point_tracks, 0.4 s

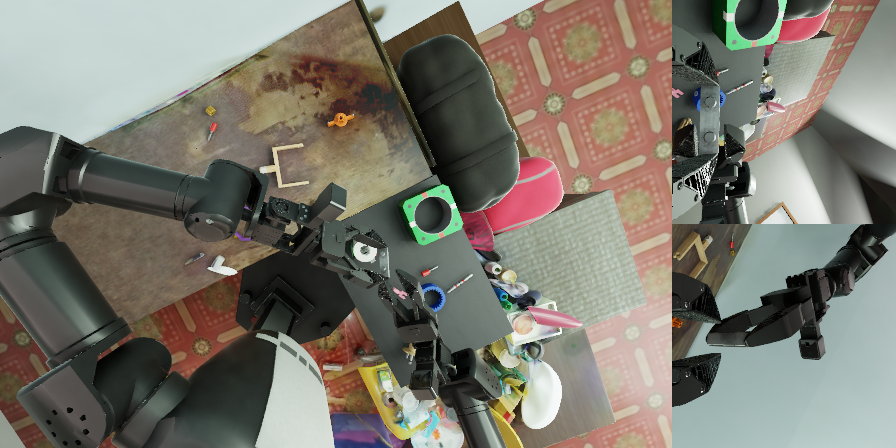R 117 110 592, -48 -84 -25, 81 -31 -49, 30. L 104 81 580, 87 33 37, -5 80 -60, 67. Camera 819, 0 11 -99
0: (414.2, 318.6, 0.622)
1: (380.8, 278.2, 0.605)
2: (402.1, 273.0, 0.580)
10: (335.6, 245.6, 0.536)
11: (386.9, 282.4, 0.554)
12: (384.7, 245.4, 0.606)

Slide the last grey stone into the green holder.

0: (412.7, 314.9, 0.616)
1: (379.1, 274.0, 0.599)
2: (400.3, 268.7, 0.574)
10: (335.6, 245.5, 0.536)
11: (386.3, 272.9, 0.567)
12: (385.2, 253.6, 0.594)
